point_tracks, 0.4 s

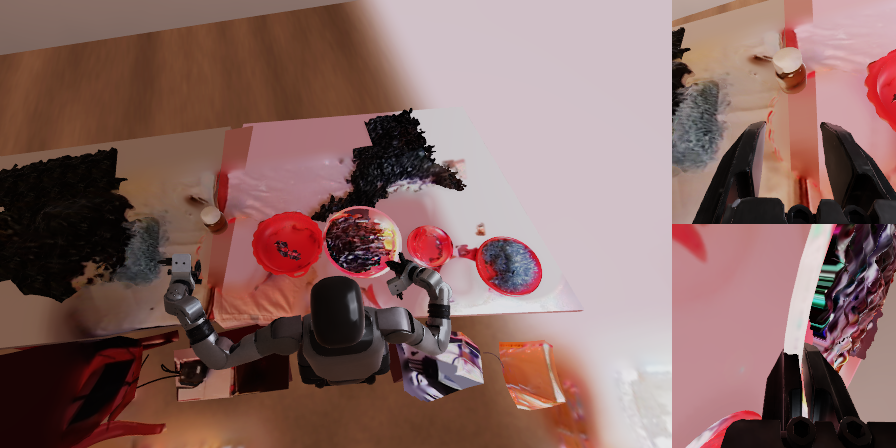R 176 134 1186, -59 -19 79, -43 -76 -50, 3. L -432 113 1051, -11 -51 85, 98 9 17, 36. Camera 1223, -2 -47 -88
0: (415.5, 274.5, 1.091)
1: (389.4, 266.1, 1.191)
2: (387.0, 261.4, 1.180)
10: (179.9, 288.7, 0.948)
11: (200.7, 262.5, 1.056)
12: (180.9, 261.2, 1.046)

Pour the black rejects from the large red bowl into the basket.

0: (388.8, 262.6, 1.118)
1: (360.1, 260.0, 1.204)
2: (358.1, 255.7, 1.194)
10: (179.9, 288.7, 0.948)
11: (200.8, 262.5, 1.056)
12: (180.9, 261.2, 1.046)
